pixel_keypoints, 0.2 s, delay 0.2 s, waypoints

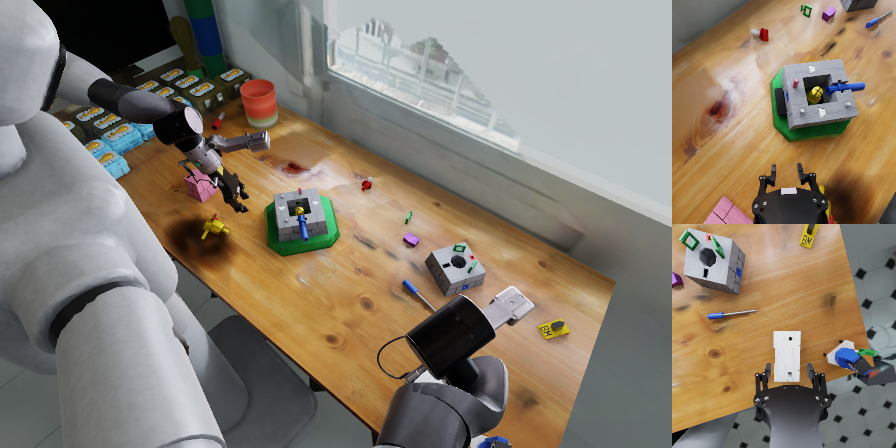R 179 251 605, 22 50 84, 52 66 -53, 68. L -245 -60 935, 34 56 76, 11 78 -62, 41. Camera 735, 0 -62 -78

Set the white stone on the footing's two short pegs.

R605703521586687519623757517 L381420499407481497408451502
